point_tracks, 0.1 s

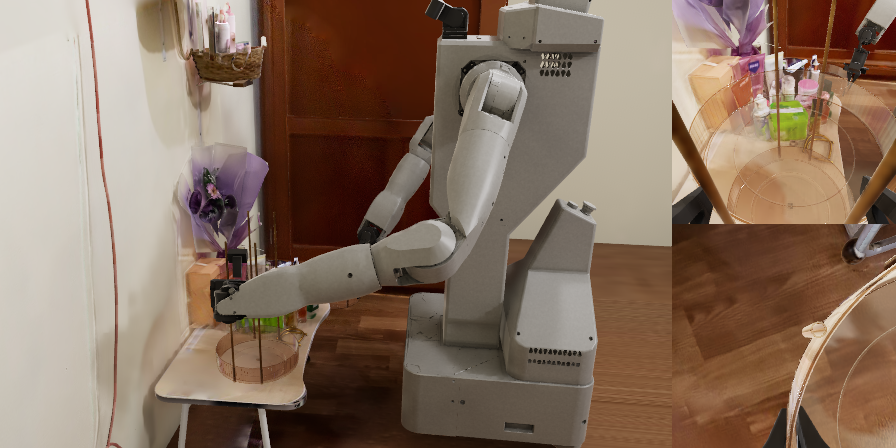R 75 248 2321, -20 98 3, -88 -19 42, 6. L -221 156 1601, 1 -6 100, 100 -1 -2, 89. Camera 1233, 0 -94 -34
0: (364.5, 261.5, 2.317)
1: (360.9, 296.0, 2.315)
2: (354.1, 294.2, 2.326)
10: (235.9, 297.3, 1.482)
11: (266.8, 288.9, 1.601)
12: (221.6, 289.1, 1.602)

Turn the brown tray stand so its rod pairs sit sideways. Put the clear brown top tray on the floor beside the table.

0: (365.6, 271.0, 2.322)
1: (361.1, 305.3, 2.320)
2: (356.0, 303.8, 2.329)
10: (235.4, 300.6, 1.470)
11: (266.4, 291.5, 1.589)
12: (220.4, 291.5, 1.590)
